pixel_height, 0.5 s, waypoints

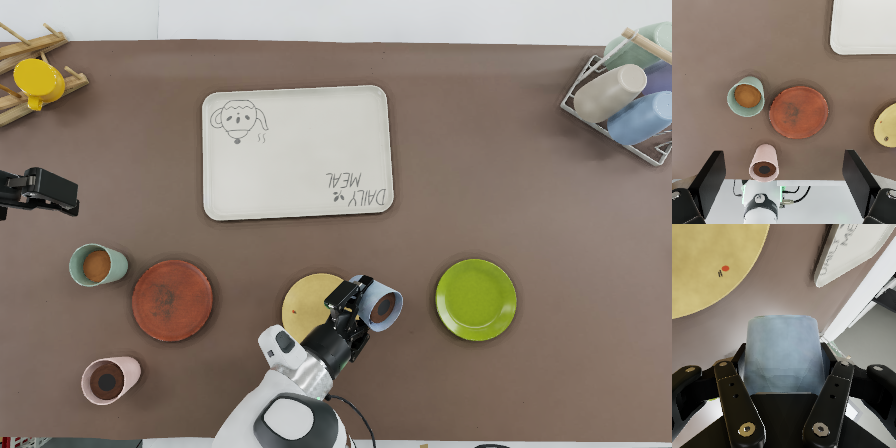R 66 768 -28, 58 52 63, -19 -66 72, 68. L -362 535 82, 4 99 -12, 100 -3 4, 88. Camera 862, 1 99 12, 100 -1 0

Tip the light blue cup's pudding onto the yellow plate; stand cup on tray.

R322287086522478506460
